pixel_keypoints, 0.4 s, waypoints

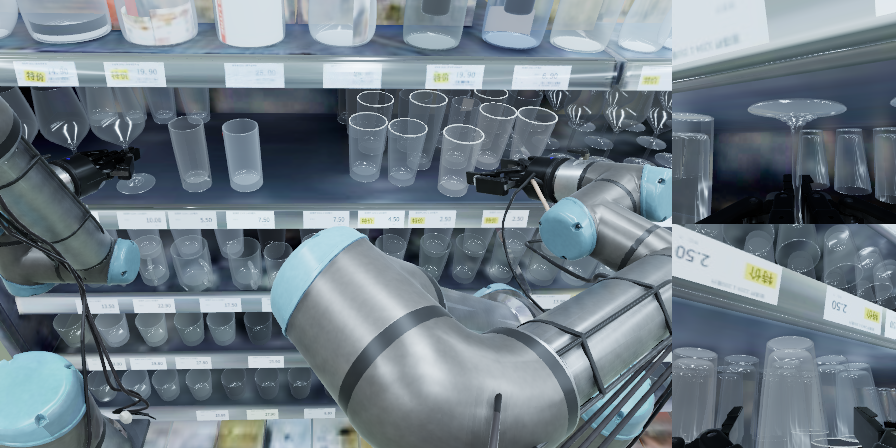R 284 -103 891, -50 -21 84, -85 32 -42, 87. L -416 -142 948, 37 -42 83, -93 -25 28, 8. Camera 557, 2 -78 -62

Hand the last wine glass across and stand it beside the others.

R698430505666407506624431504 L250425500286392504308400496
